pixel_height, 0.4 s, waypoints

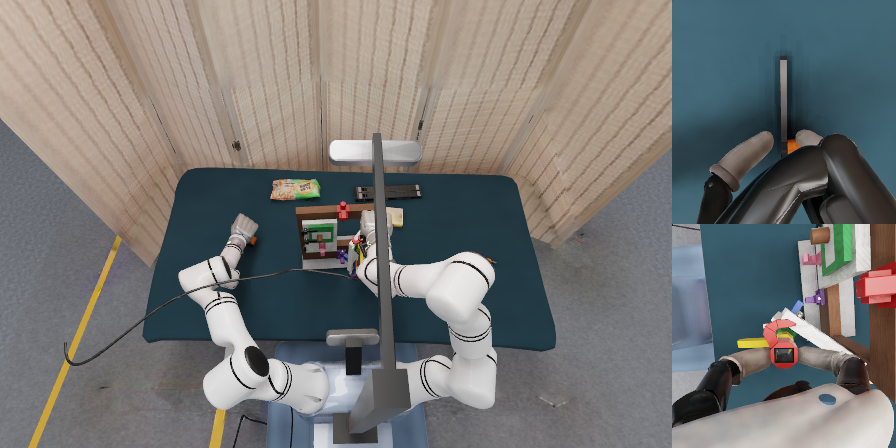R 80 934 507, -17 99 1, 5 0 100, 21, tips 14 95 117, 4 118 150, -8 78 94, -25 82 77, -43 76 77. L -336 1216 658, -7 100 -1, 35 3 94, 19, tips 17 96 113, 44 114 140, 34 75 79, 51 74 70, 61 80 51. Camera 1255, 0 86 51, 100 0 0

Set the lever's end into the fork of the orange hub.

R363241314500500500479t500500500i500500500l500500500 L243239039500500500506t500500499i500499500
